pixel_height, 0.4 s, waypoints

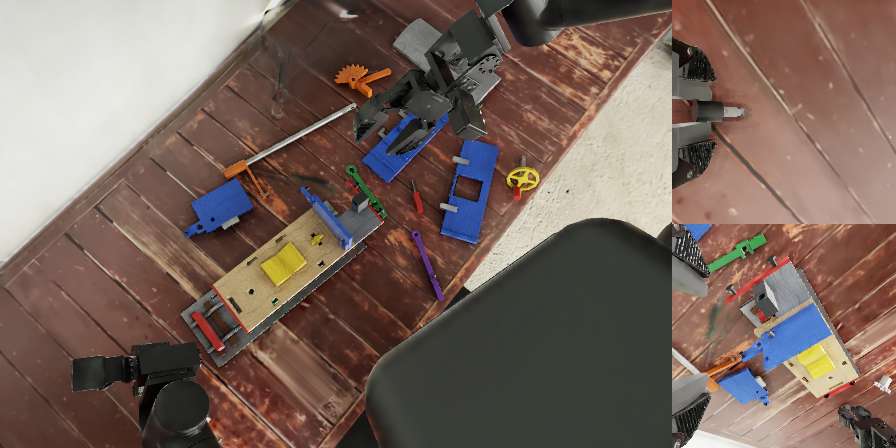R 68 745 355, -57 74 -34, -79 -61 -1, 69. L -398 925 -48, -54 84 -10, -16 1 99, 20. Camera 953, 0 96 27, 100 0 0

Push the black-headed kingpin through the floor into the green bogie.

R372148207500500500501 L146357066513493488480
